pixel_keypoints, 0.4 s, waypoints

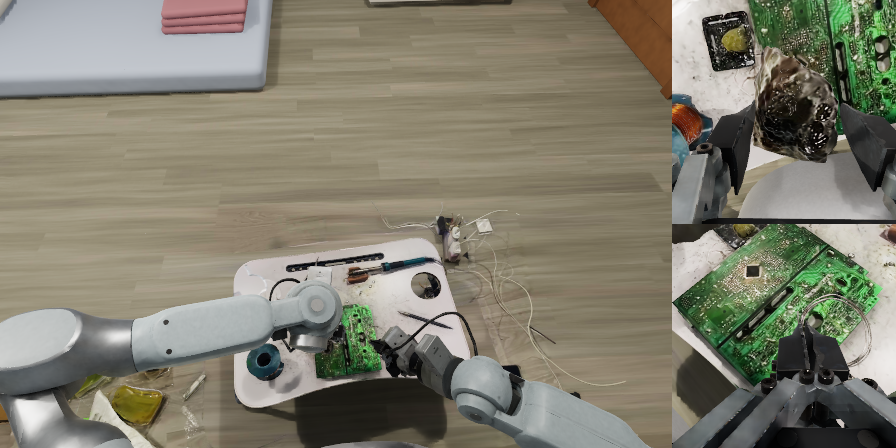R 85 279 871, -54 0 84, 65 -64 42, 2. L -31 258 850, 2 42 91, 99 9 -6, 53. Camera 1219, 0 -55 -84

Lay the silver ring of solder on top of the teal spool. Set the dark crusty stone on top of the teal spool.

R532726468495713464497704462 L438671481451681487438684479
